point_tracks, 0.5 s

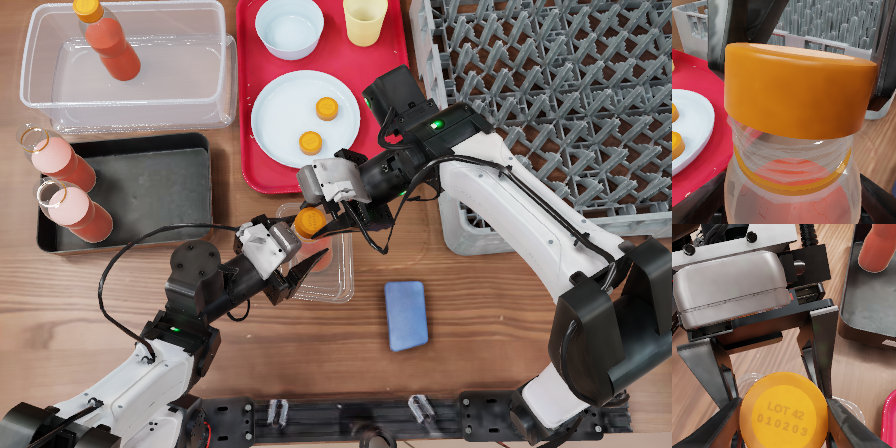R -26 -6 739, -77 44 46, -35 -89 27, 38. L -41 20 799, 76 -47 44, 61 76 -24, 59. Camera 890, 0 -30 -95
0: (390.6, 174.8, 0.684)
1: (323.4, 239.4, 0.731)
2: (308.1, 199.5, 0.747)
10: (235.2, 282.0, 0.746)
11: (323.7, 259.7, 0.789)
12: (290.3, 216.7, 0.808)

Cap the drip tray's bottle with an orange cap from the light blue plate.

0: (362.0, 175.3, 0.661)
1: (316.5, 238.1, 0.741)
2: (303.1, 201.3, 0.756)
10: (235.9, 291.0, 0.760)
11: (319.2, 268.2, 0.812)
12: (290.9, 233.3, 0.831)
